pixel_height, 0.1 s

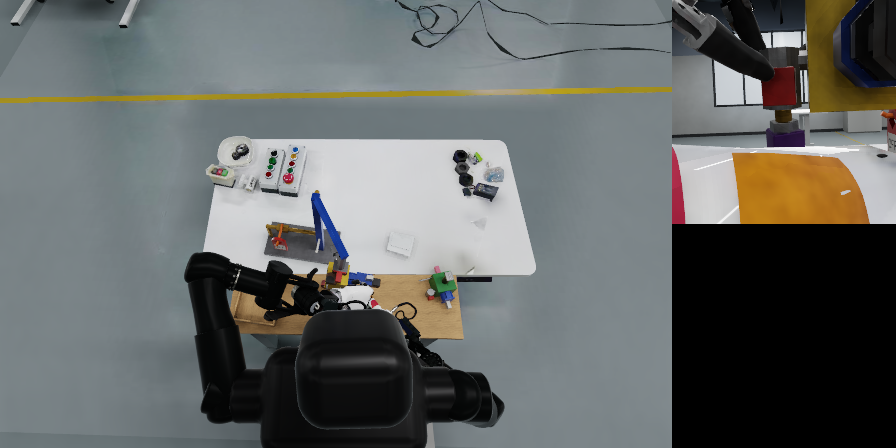R -1 1134 295, -96 -27 4, 3 4 100, 20, tips -70 114 181, -80 165 200, -69 120 144, -87 119 134, -108 124 126. L 13 1071 284, -37 88 28, 92 38 3, 24, tips -1 142 170, 5 191 183, 17 144 132, 32 153 122, 53 161 116. Camera 1237, 0 90 44, 100 1 0

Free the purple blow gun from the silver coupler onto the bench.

R337300095500500500485t500500500 L342297166500500500492
